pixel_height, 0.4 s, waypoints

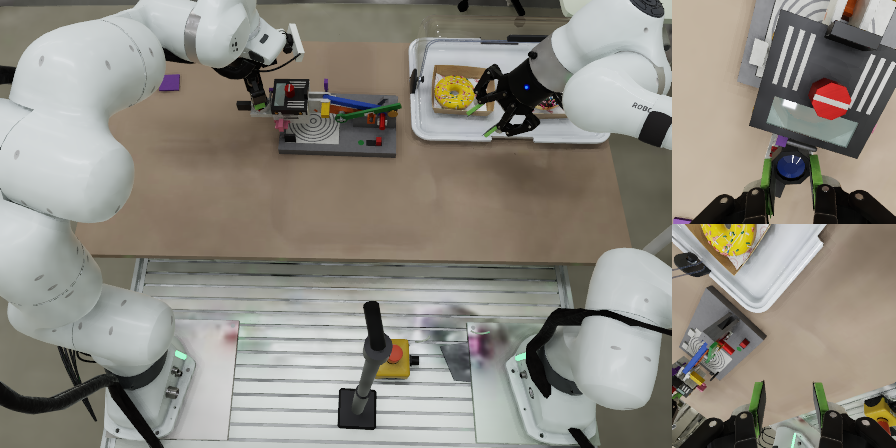R 279 851 609, -42 91 6, 60 33 -73, 48. L -178 947 740, 4 100 -1, 34 -2 -94, 34. Camera 1051, 0 91 42, 100 0 0

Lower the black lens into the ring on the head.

R481120200500500500501 L257098102500506500466
